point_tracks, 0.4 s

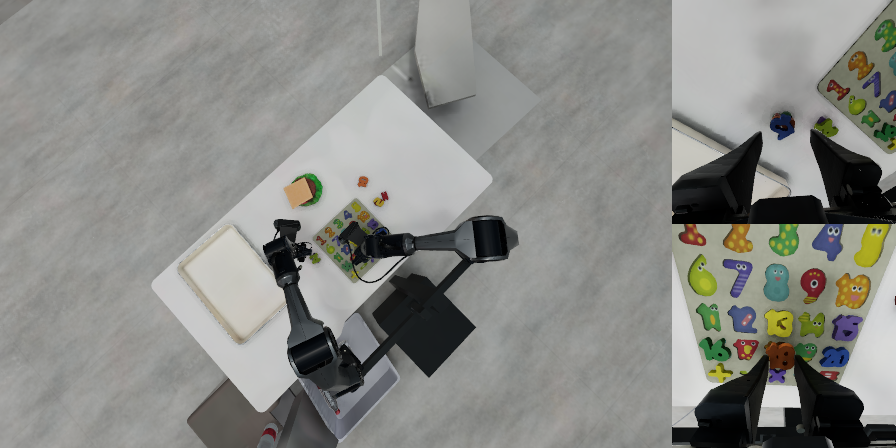R 107 86 900, 1 13 99, 70 -71 8, 29. L -147 92 874, 0 12 99, 100 8 -1, 59. Camera 943, 0 -12 -99
0: (370.6, 247.1, 0.781)
1: (361.5, 253.4, 0.898)
2: (371.2, 243.4, 0.902)
10: (285.9, 250.5, 0.755)
11: (304.4, 251.9, 0.873)
12: (281.2, 250.0, 0.874)

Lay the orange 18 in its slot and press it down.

0: (370.3, 249.2, 0.789)
1: (361.7, 254.8, 0.907)
2: (370.4, 245.5, 0.911)
10: (286.0, 250.4, 0.755)
11: (304.5, 251.8, 0.874)
12: (281.1, 249.9, 0.874)
